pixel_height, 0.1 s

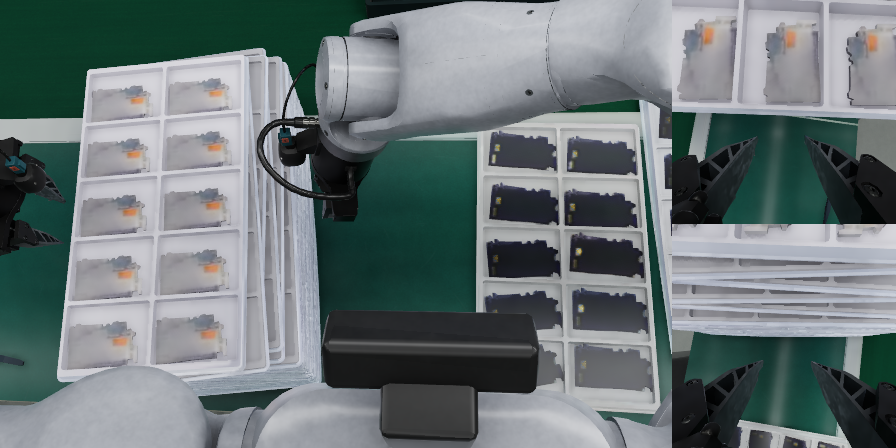R -104 845 371, -27 96 -1, -6 0 100, 54. L -454 840 346, 27 96 2, 7 0 -100, 55. Camera 1002, -11 93 36, 99 11 0

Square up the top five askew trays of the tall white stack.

R325194156500500500499 L055222159500500500499
